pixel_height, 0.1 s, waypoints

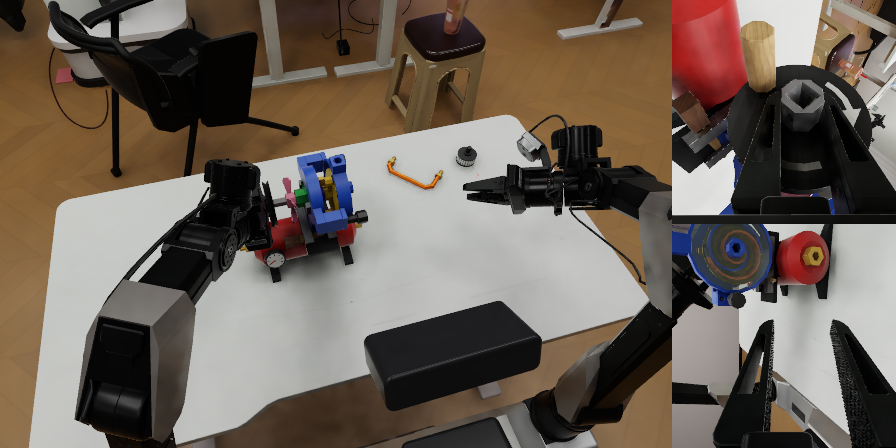R 245 617 496, -88 38 27, 43 89 16, 34. L -132 631 474, 7 67 74, -19 -71 67, 22. Camera 805, 0 82 57, 100 0 0

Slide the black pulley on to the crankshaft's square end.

R472192188500500500501 L269205173499500501478
